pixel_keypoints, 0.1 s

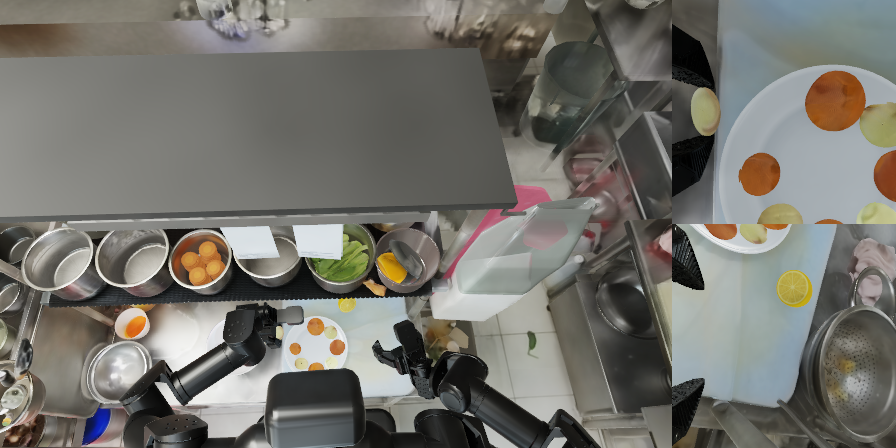R 161 332 1283, -22 -17 96, 93 -33 16, 80. L -183 349 1381, 17 42 89, 7 90 -44, 44. Camera 1411, 0 -45 -90

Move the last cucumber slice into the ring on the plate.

R569694500537677500570656501 L430648488442674491442647488
